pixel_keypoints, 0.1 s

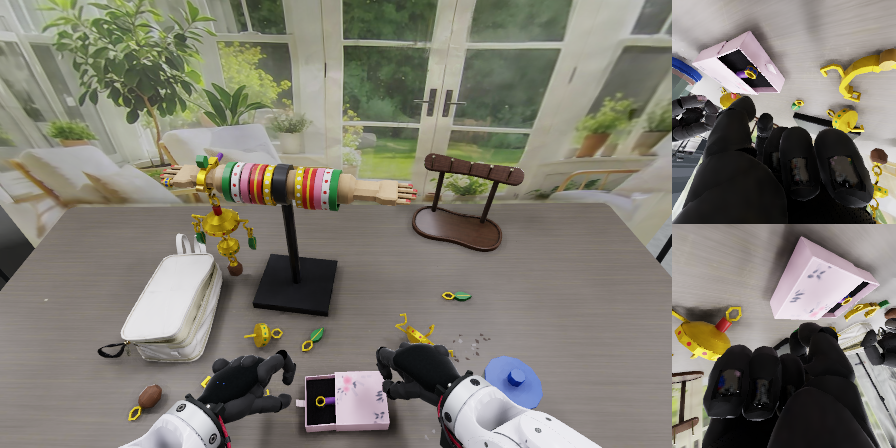R 76 261 608, -69 53 49, -2 67 -74, 0, tips -8 -147 199, 1 -142 187, -10 -117 108, 4 -115 106, 15 -113 96. L -76 271 595, 82 41 41, -3 -68 74, 14, tips -8 146 194, -1 154 180, -8 129 111, 4 125 96, 20 119 86. Camera 690, -1 -73 -68

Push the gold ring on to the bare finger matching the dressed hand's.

R604689497543716498544733498t500500500i500500500m500500500l500500500 L385717498454725502453760496t500500500i500499499m500500500r500500500l500500500
